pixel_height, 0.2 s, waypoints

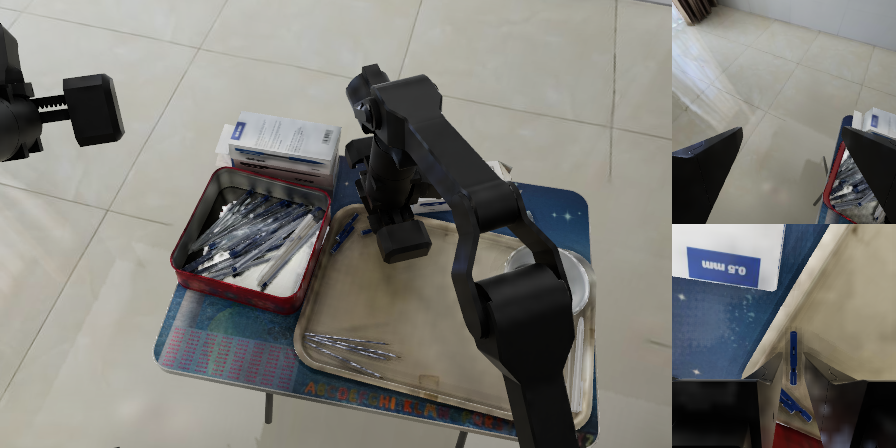R 61 704 455, -5 100 2, 27 3 -96, 16. L -307 447 419, -18 66 73, 97 2 22, 86. Camera 719, 0 84 54, 100 0 0

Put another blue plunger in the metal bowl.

R379225014500500500501 L036117272500500500500
